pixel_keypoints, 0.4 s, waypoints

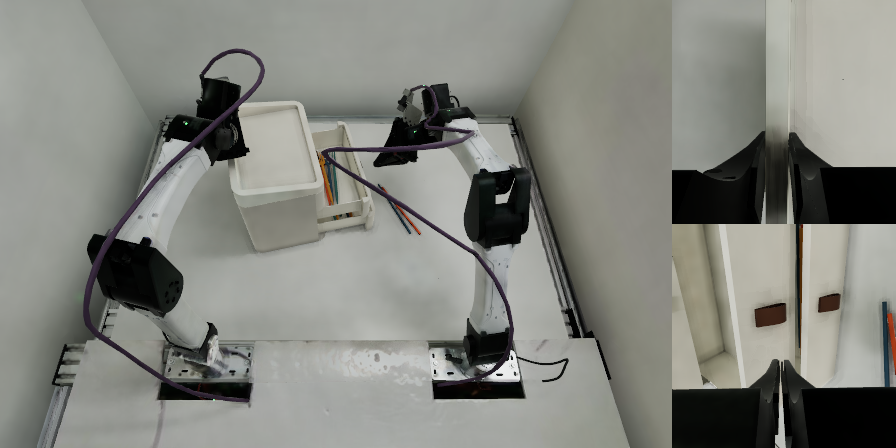R 113 -164 1016, -72 11 69, 69 22 69, 0. L -240 -170 890, -18 -25 95, 97 -21 13, 15. Camera 950, 0 -50 -87

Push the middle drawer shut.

R566407521522423502526427503 L392395506401390505392392507
